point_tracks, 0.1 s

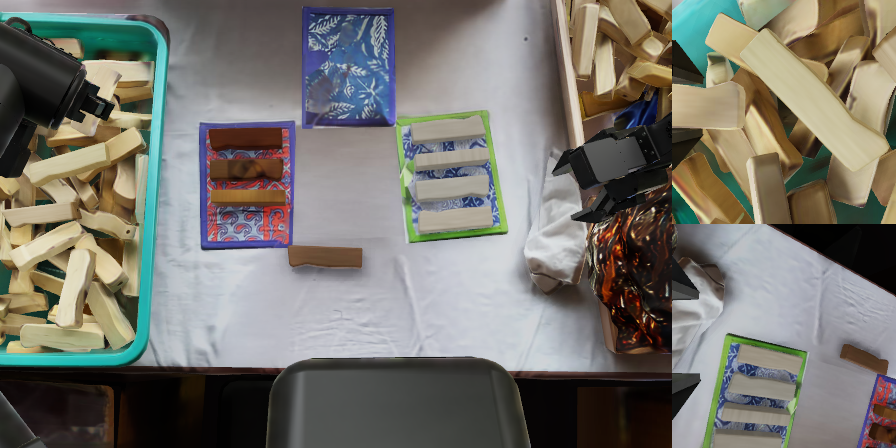R 310 -42 1003, -41 31 86, -34 -93 17, 55. L -348 -174 1106, 13 2 99, -87 -48 12, 34. Camera 1171, 0 -19 -98
0: (642.5, 156.5, 0.900)
1: (584.8, 218.5, 0.996)
2: (562.3, 165.7, 1.009)
10: (52.9, 86.5, 0.987)
11: (78.4, 94.2, 1.109)
12: (109.6, 111.5, 1.102)

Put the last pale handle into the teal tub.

0: (642.5, 156.5, 0.900)
1: (584.8, 218.5, 0.997)
2: (562.4, 165.7, 1.010)
10: (55.7, 91.2, 0.997)
11: (76.6, 96.8, 1.120)
12: (115.3, 118.4, 1.112)
